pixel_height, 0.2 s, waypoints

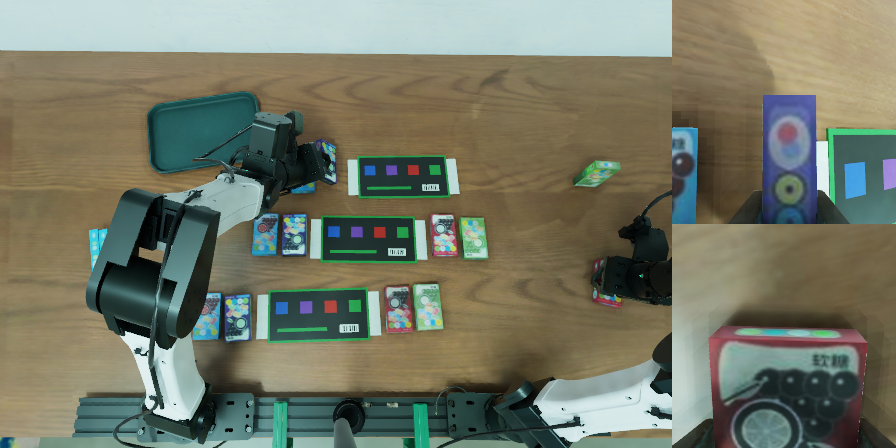R 520 784 163, 2 98 17, 98 2 -21, 46. L -20 749 396, 54 65 53, 77 -63 0, 16. Camera 799, 1 94 33, 100 -1 0

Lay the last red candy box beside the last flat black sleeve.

R613281025500500500498 L329169043497498489498
